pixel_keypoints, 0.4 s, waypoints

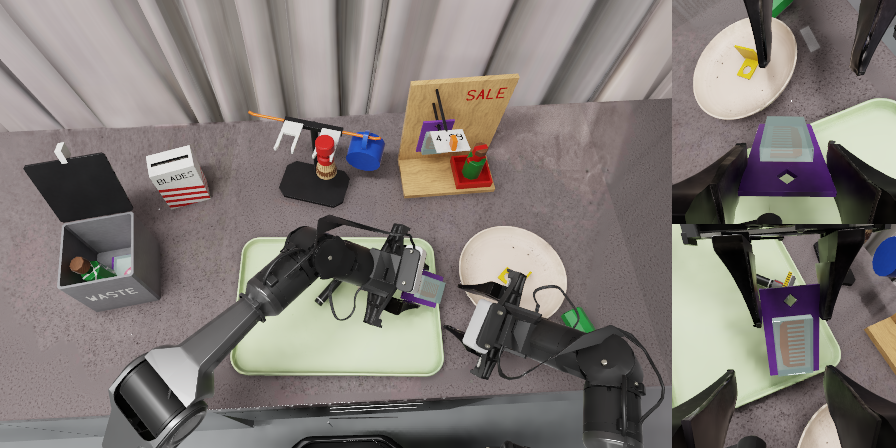R 193 132 727, -60 -16 79, 37 -92 10, 60. L 127 99 765, 70 28 66, -29 95 -9, 56. Camera 848, -2 -46 -89

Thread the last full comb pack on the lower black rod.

R694666501614662500632591500 L528573489569633484583577486
